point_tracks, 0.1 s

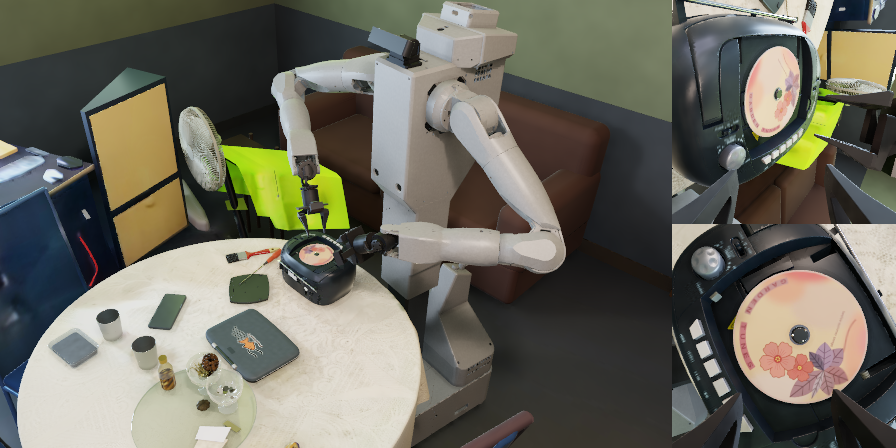R -68 25 2045, 16 98 10, -97 18 -19, 54. L 24 76 1908, -58 13 80, -41 -90 -14, 53. Camera 1364, 0 -83 -56
0: (310.3, 196.5, 2.033)
1: (326.5, 229.3, 2.052)
2: (305.5, 233.1, 2.038)
10: (366.8, 243.6, 1.811)
11: (338.8, 237.5, 1.903)
12: (348.1, 257.9, 1.913)

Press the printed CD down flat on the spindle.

0: (309.0, 188.9, 2.036)
1: (324.4, 222.2, 2.055)
2: (303.2, 225.4, 2.040)
10: (366.8, 243.6, 1.812)
11: (338.7, 237.2, 1.903)
12: (348.2, 258.1, 1.913)
